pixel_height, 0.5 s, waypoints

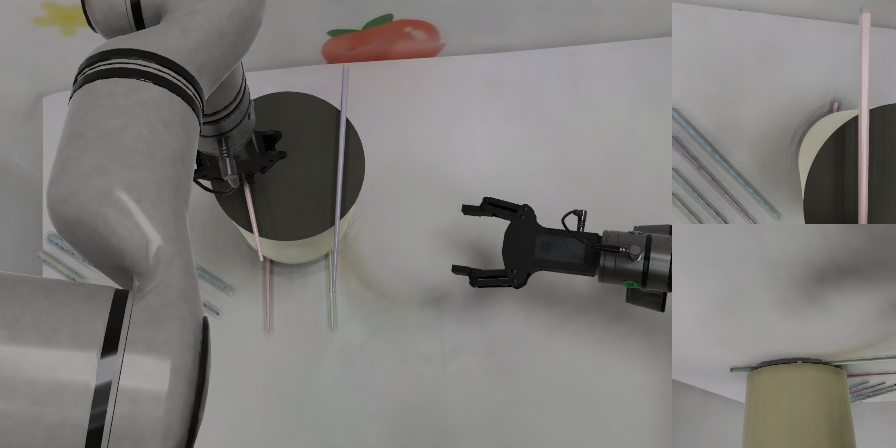R 150 778 164, -91 36 19, -20 3 -98, 62. L -90 655 204, 0 100 1, 97 -1 23, 4. Camera 902, 0 97 23, 100 0 0

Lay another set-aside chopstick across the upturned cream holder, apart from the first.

R469240124501499500500 L318192216499532501496
